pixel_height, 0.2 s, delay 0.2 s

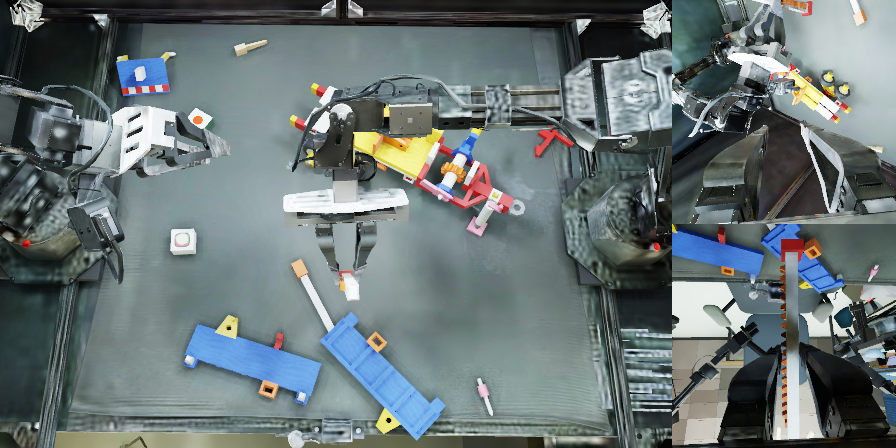R 17 781 226, 3 75 -66, 100 2 6, 15. L -136 626 322, 75 65 12, -66 73 18, 31. Camera 993, 0 93 35, 100 0 0

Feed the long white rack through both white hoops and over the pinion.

R340274229495501503485 L228165377530523500501
